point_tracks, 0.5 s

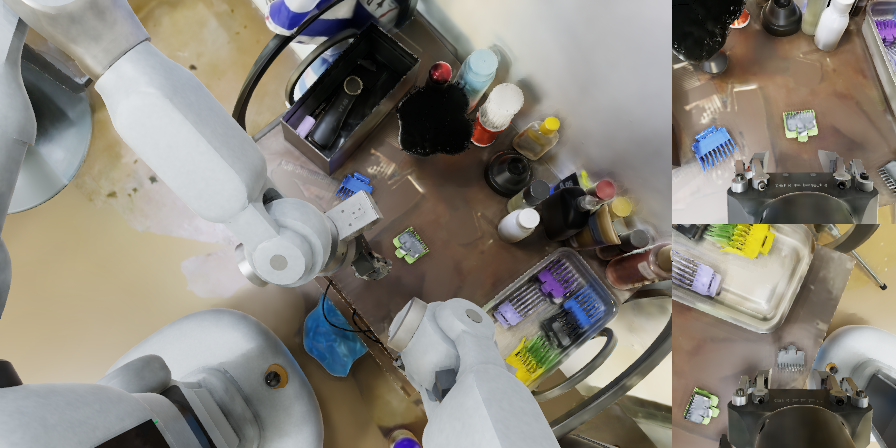R 117 179 885, 0 19 98, -51 84 -16, 51. L 68 34 917, 42 5 91, 46 85 -26, 61. Camera 962, 0 -19 -98
0: (425.4, 342.7, 0.768)
1: (424.7, 321.4, 0.891)
2: (401.9, 362.2, 0.880)
10: (349.0, 244.2, 0.808)
11: (391.9, 267.9, 0.906)
12: (367.2, 223.4, 0.927)

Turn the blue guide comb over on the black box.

0: (425.6, 342.6, 0.768)
1: (424.5, 321.8, 0.891)
2: (402.1, 361.8, 0.880)
10: (344.0, 241.4, 0.808)
11: (375.9, 270.4, 0.913)
12: (372.1, 218.5, 0.921)
